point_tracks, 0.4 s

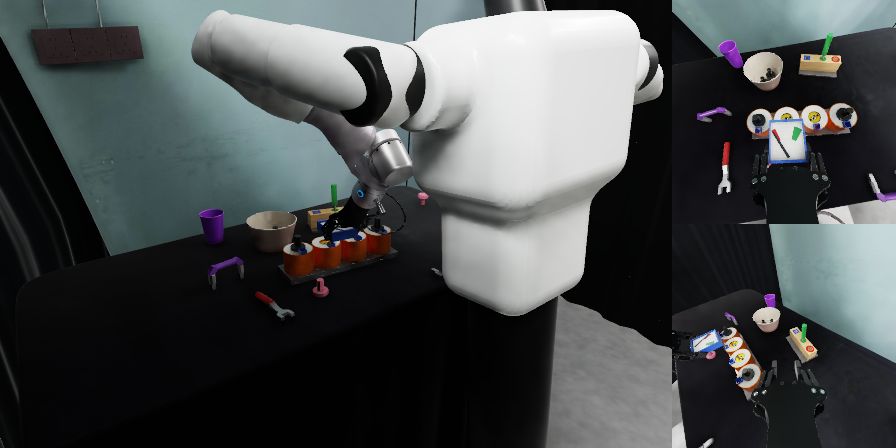R 145 -124 1208, -87 41 25, 11 -34 94, 34. L 12 17 1002, -31 51 80, 89 -14 43, 64. Camera 525, -1 -92 -39
0: (433.6, 156.3, 1.178)
1: (391.2, 179.4, 1.183)
2: (391.2, 174.5, 1.234)
10: (360.8, 201.8, 0.905)
11: (358.1, 229.0, 1.020)
12: (323.9, 234.8, 0.983)

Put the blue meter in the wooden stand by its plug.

0: (433.6, 156.3, 1.178)
1: (391.2, 179.5, 1.183)
2: (391.1, 174.4, 1.234)
10: (354.7, 184.8, 0.933)
11: (345.9, 213.8, 1.040)
12: (328.5, 216.3, 1.023)
